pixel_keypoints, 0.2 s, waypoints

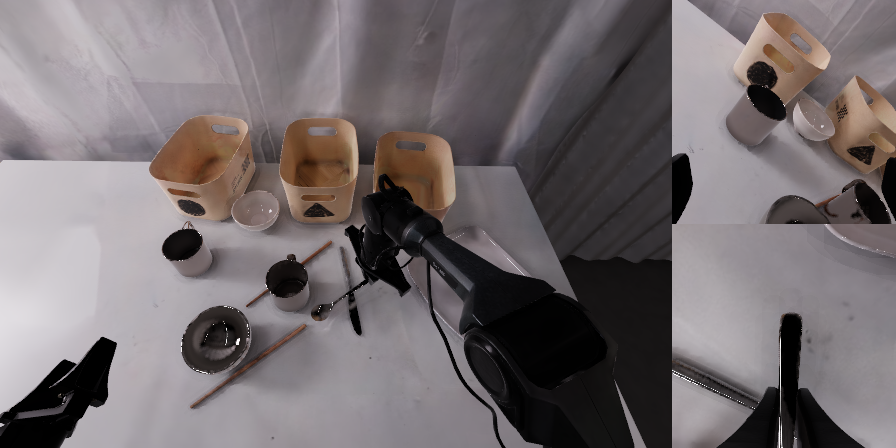R 74 105 646, -1 58 81, 60 66 -46, 9. L -337 182 420, 2 -65 76, 80 -44 -40, 100. Camera 638, 0 -61 -80

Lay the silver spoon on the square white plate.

R563519436548560449555572455
